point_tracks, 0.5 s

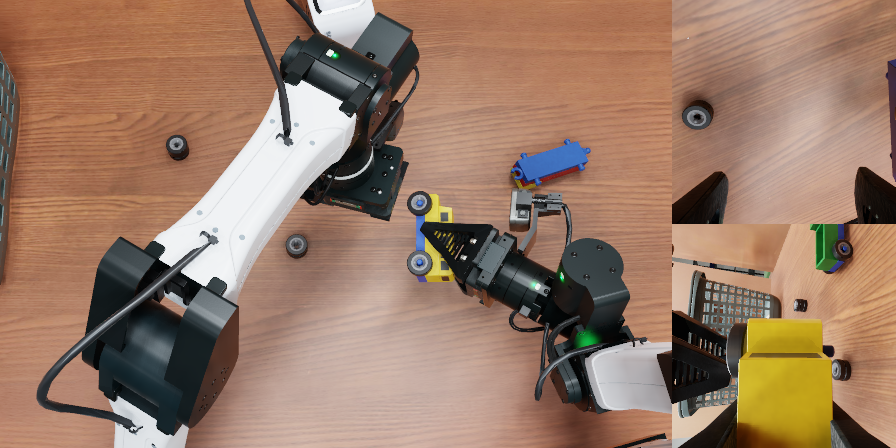R 110 15 837, -82 -45 35, 22 30 93, 31. L 24 -22 815, 13 40 91, 94 24 -24, 56. Camera 916, 2 -33 -94
0: (529.4, 288.1, 0.795)
1: (430.3, 230.3, 0.813)
2: (435.0, 243.4, 0.861)
10: (344.8, 150.5, 0.706)
11: (390.4, 212.0, 0.806)
12: (325.5, 195.7, 0.824)

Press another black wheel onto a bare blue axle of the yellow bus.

0: (530.4, 291.8, 0.798)
1: (432.0, 240.9, 0.832)
2: (436.5, 241.6, 0.851)
10: (297.3, 165.2, 0.716)
11: (338.4, 222.9, 0.821)
12: (277.9, 196.5, 0.836)
